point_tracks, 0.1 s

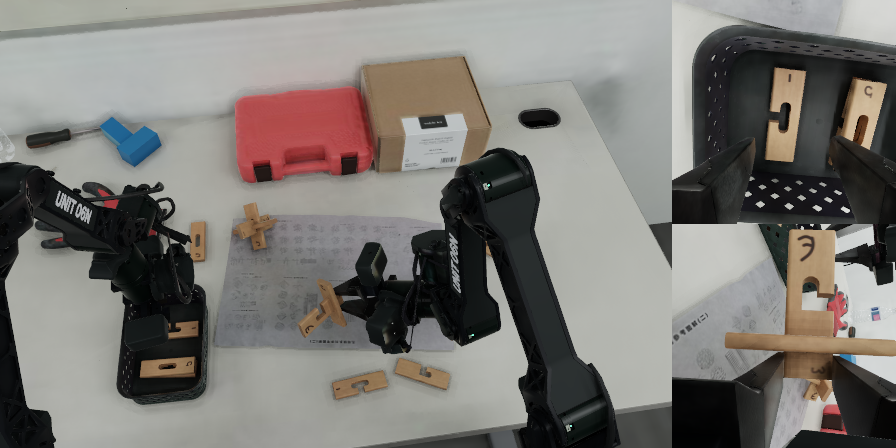R 9 121 920, -90 5 43, -29 -81 -51, 28. L -291 146 940, 10 57 82, 22 79 -58, 43. Camera 949, 0 -56 -83
0: (412.0, 298.7, 0.868)
1: (345.6, 309.1, 0.933)
2: (337.1, 287.1, 0.908)
10: (132.6, 276.2, 0.842)
11: (162.2, 328.5, 0.922)
12: (160.4, 295.5, 0.958)

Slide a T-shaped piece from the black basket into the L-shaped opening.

0: (411.8, 298.7, 0.869)
1: (342.9, 302.9, 0.925)
2: (339.4, 293.8, 0.915)
10: (130.1, 277.5, 0.844)
11: (156.7, 329.8, 0.925)
12: (156.4, 296.2, 0.961)
